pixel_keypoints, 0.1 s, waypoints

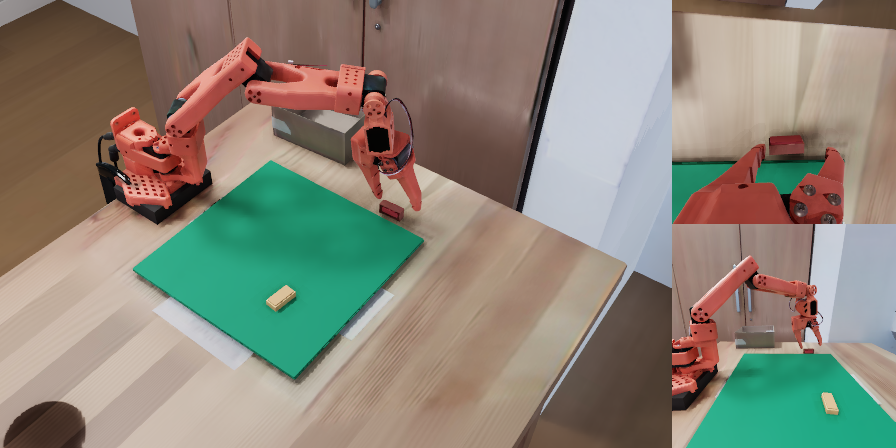R 70 -37 940, 11 72 68, 82 32 -47, 47. Camera 671, -1 -71 -71

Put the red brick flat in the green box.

R548354509531454509578479507
